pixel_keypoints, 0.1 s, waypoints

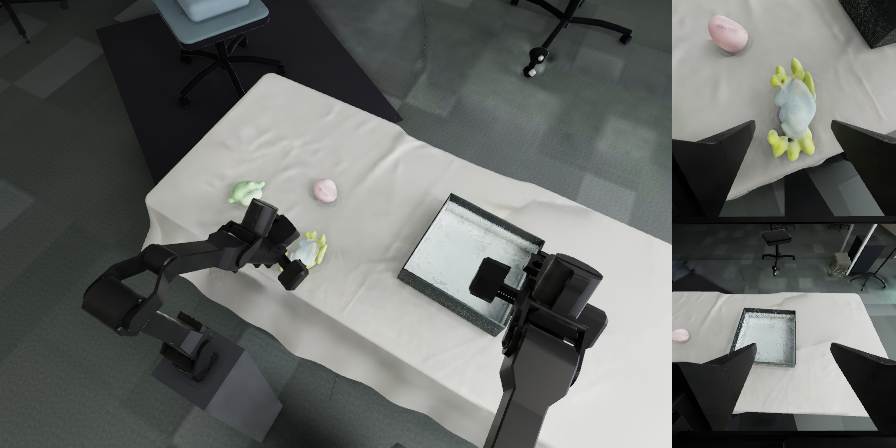R 325 103 721, 37 -21 90, 87 43 -26, 86. L -105 71 1037, 45 11 89, 62 68 -40, 86. Camera 996, 0 -51 -86

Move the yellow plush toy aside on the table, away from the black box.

L433542516474570515449523515
